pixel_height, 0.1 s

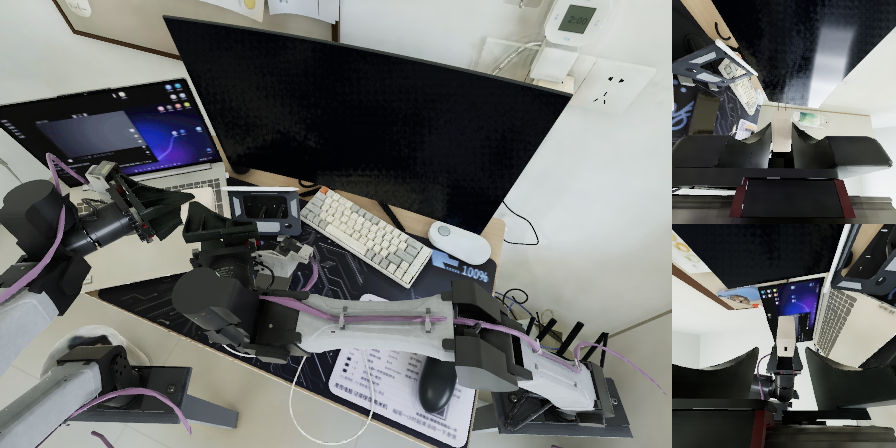R -219 469 308, -21 5 98, -9 99 -7, 74. L -260 476 352, 73 13 67, 10 -99 9, 29. Camera 717, -1 84 54, 100 2 0

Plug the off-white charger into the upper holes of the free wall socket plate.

R204219244498498500499 L184201248503499501471
